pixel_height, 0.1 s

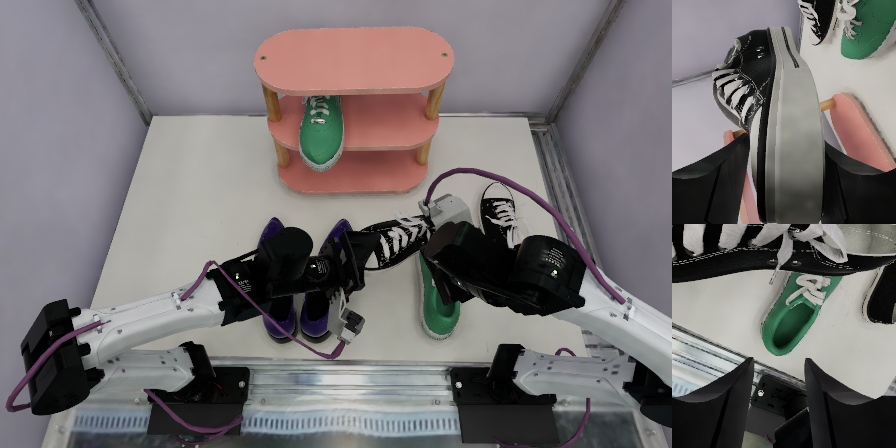R 180 694 302, -18 79 59, 90 -11 42, 40. L 46 691 358, 91 32 27, -33 94 0, 47. Camera 947, -2 86 51, 100 2 0

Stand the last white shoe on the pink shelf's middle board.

R455281213501537494499 L365222314509484484455
